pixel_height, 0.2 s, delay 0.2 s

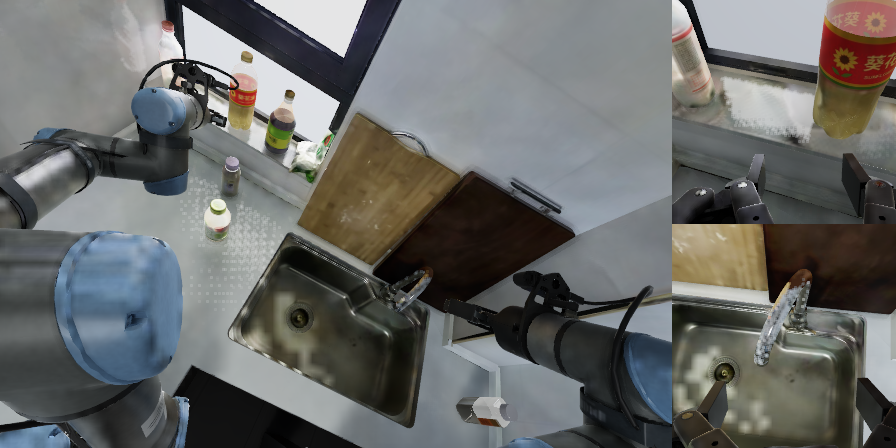R 453 436 140, 10 89 44, 97 0 -23, 88. L -157 572 652, 6 60 79, 100 0 -8, 55. Camera 695, 31 79 53, 93 -37 0

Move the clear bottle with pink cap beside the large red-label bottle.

L184064195497483500498
